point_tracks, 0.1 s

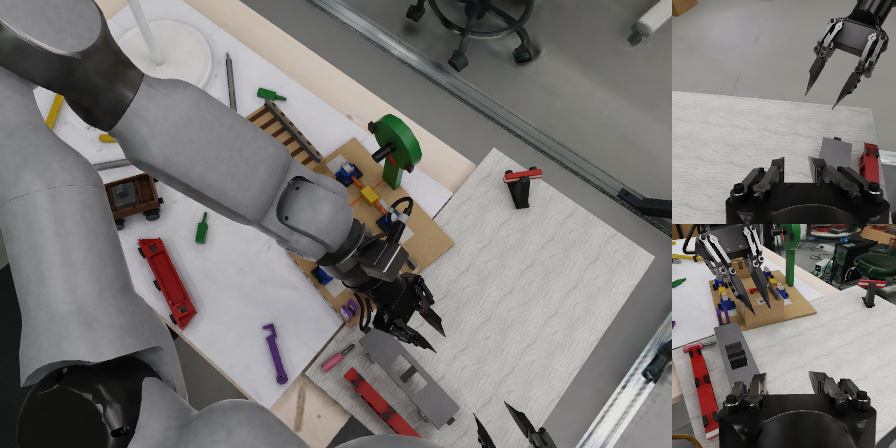R 223 270 861, -28 -50 82, 94 -32 12, 47. L 146 169 882, 59 61 53, -53 79 -32, 26. Camera 1016, 0 -37 -93
0: (539.8, 486.4, 0.762)
1: (471.8, 422.6, 0.857)
2: (514.4, 405.9, 0.865)
10: (391.3, 295.1, 0.818)
11: (428.5, 353.9, 0.874)
12: (443.6, 326.9, 0.889)

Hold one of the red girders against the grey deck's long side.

0: (539.9, 486.4, 0.762)
1: (472.0, 422.5, 0.857)
2: (514.5, 406.0, 0.865)
10: (383.7, 338.5, 0.806)
11: (404.9, 393.6, 0.877)
12: (423.7, 368.1, 0.891)
